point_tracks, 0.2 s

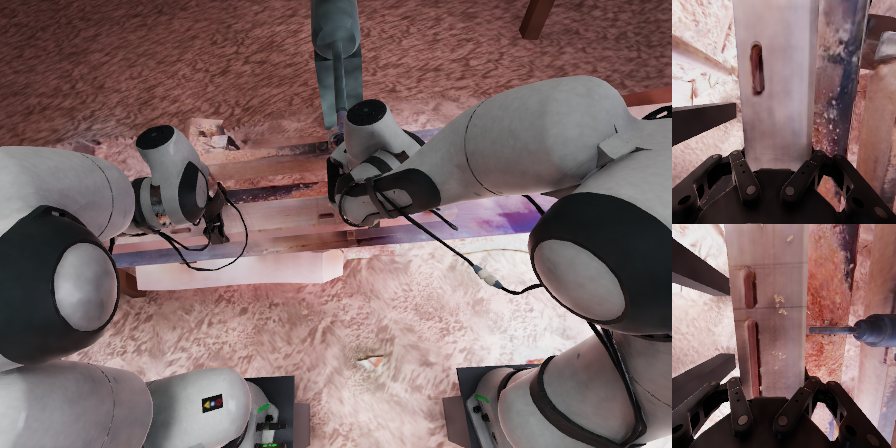R 91 -32 925, 11 45 89, -5 -89 45, 79. L -282 6 948, 9 45 89, -5 -89 46, 83. Camera 910, -9 -45 -89
0: (370.6, 185.7, 0.819)
1: (373.7, 228.7, 0.903)
2: (369.8, 194.6, 0.948)
10: (208.8, 202.9, 0.842)
11: (228.9, 209.1, 0.972)
12: (225.6, 244.4, 0.924)

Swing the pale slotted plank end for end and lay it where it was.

0: (372.5, 184.2, 0.809)
1: (373.8, 223.6, 0.899)
2: (371.1, 197.7, 0.933)
10: (205.0, 199.2, 0.821)
11: (225.7, 210.3, 0.944)
12: (223.0, 236.4, 0.911)
